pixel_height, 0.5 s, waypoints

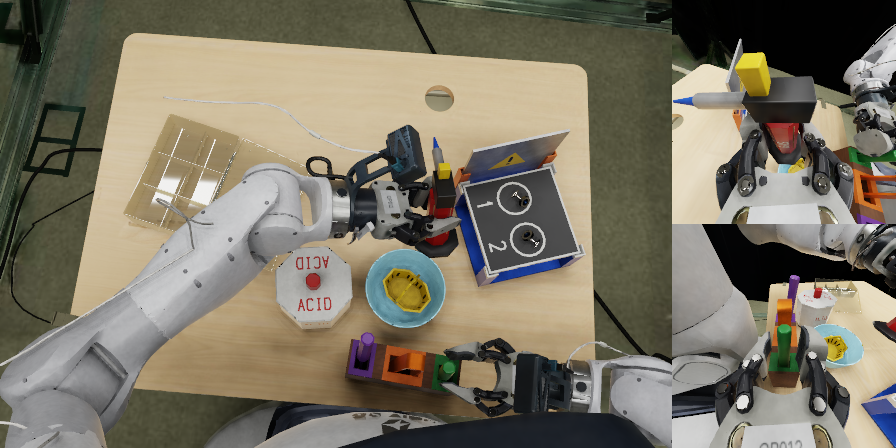R 146 901 73, -98 8 17, 17 0 99, 35. L 155 861 280, 98 21 6, 12 -27 -96, 34. Camera 1030, 0 96 29, 100 0 0

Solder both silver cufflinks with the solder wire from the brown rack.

R478374139501500501501 L446206165500499501466
